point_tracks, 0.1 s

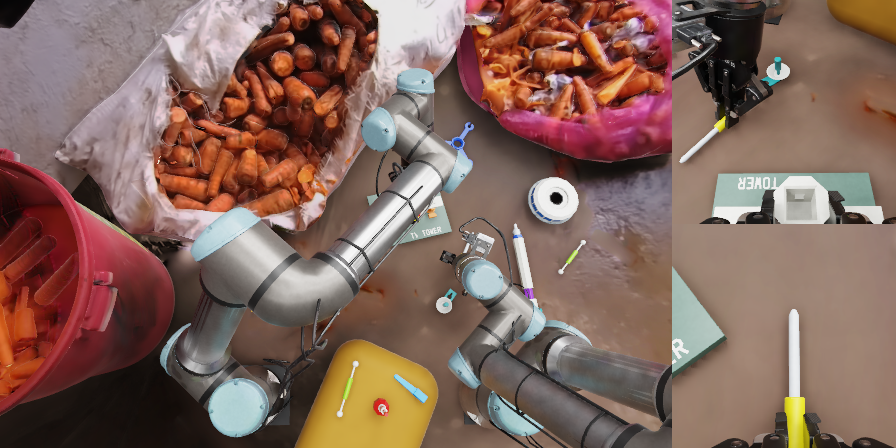R 333 102 1258, 12 -4 99, 91 41 -10, 14. L 202 -62 1161, 13 73 66, -97 22 -5, 35. Camera 1265, 0 -24 -97
0: (468.4, 268.0, 1.138)
1: (455.4, 259.6, 1.259)
2: (467.2, 264.9, 1.256)
10: (417.5, 158.2, 1.081)
11: (407.5, 201.1, 1.160)
12: (429.2, 196.2, 1.163)

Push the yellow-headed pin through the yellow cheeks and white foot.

0: (458.9, 267.7, 1.105)
1: (445.0, 259.6, 1.225)
2: (452.8, 261.0, 1.224)
10: (417.4, 158.3, 1.081)
11: (414.4, 199.6, 1.161)
12: (422.4, 197.8, 1.162)
